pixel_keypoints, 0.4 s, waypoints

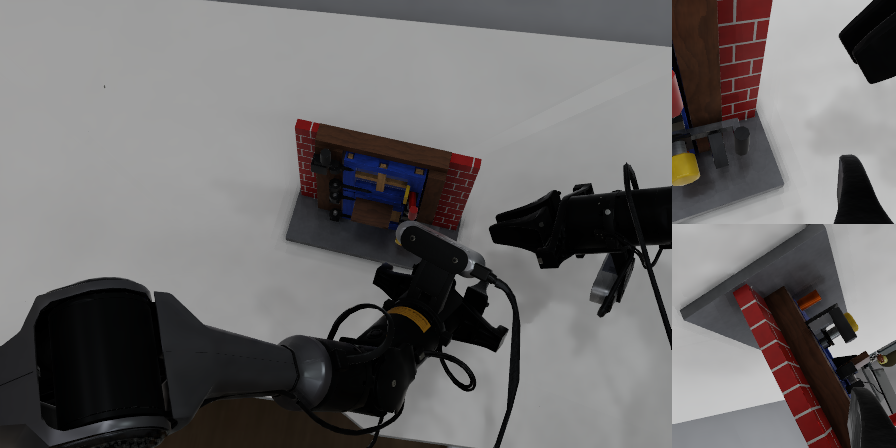R 193 6 824, -78 8 62, -50 51 -70, 16. L 142 59 796, 54 -32 78, 81 44 -38, 31. Camera 886, 0 -40 -92

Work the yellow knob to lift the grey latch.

R777495500676494502663521498 L541640556582563571536547555
